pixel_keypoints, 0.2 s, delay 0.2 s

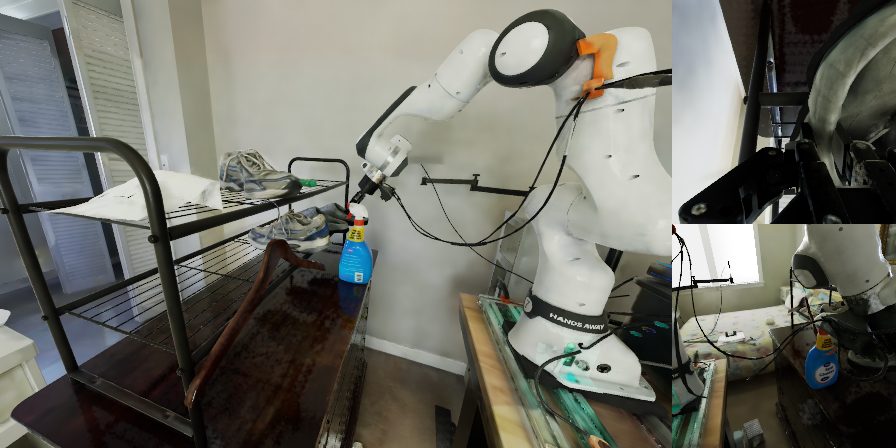R 52 -56 934, -56 71 43, -35 27 -90, 18. Camera 405, 4 -96 -28

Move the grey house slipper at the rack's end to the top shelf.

R534441482516473473515475491
